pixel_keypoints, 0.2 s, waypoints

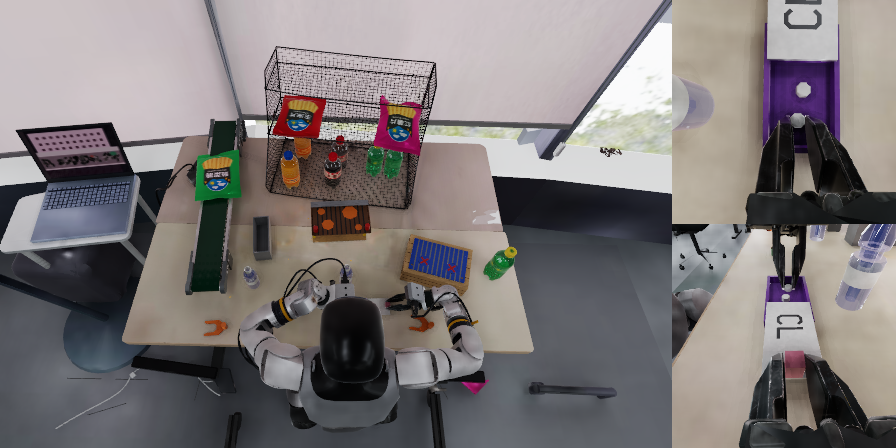R 159 239 1125, -91 23 33, -4 -86 50, 14. L 18 248 1134, 52 42 74, 5 85 -52, 9. Camera 1126, 2 -51 -86

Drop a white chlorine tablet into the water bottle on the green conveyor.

R593610500554625503552615497 L484603488506625491506616487
